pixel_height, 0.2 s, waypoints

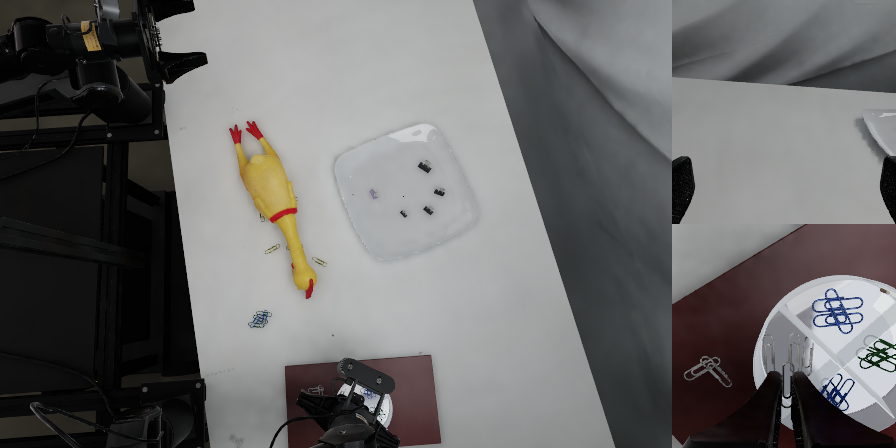R 18 708 -177, -1 100 0, 91 1 -42, 6. L -233 561 429, 95 18 26, 27 -5 -96, 100. Camera 757, 0 98 19, 100 0 0

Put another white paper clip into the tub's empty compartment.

R348405042500498499494 L192031196500500500501
